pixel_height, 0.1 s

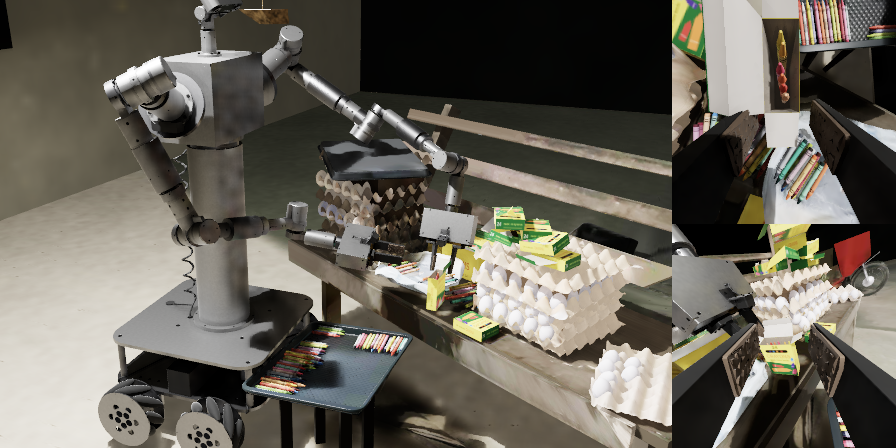R 172 724 1740, 97 13 -18, -21 23 -95, 42. L 299 785 1787, -17 93 -32, -89 0 47, 44. Camera 884, 0 34 94, 100 0 0

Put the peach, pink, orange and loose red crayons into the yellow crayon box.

R399255160500500500499 L441260124500500500499
